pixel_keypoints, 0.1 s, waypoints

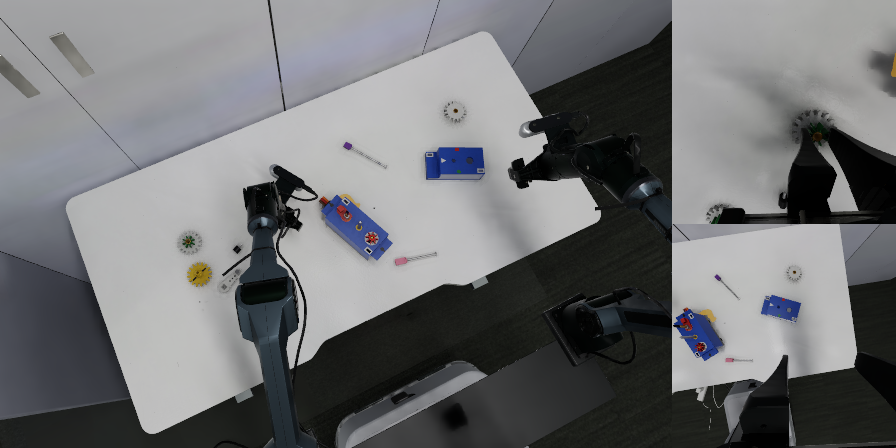R 390 -113 1028, -11 -4 99, 95 -31 9, 84. L -138 -19 1253, 4 15 99, 86 50 -11, 28. Camera 1229, 2 -26 -96

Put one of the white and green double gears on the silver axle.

R730408500671427500722402500 L435475500448494501438484499
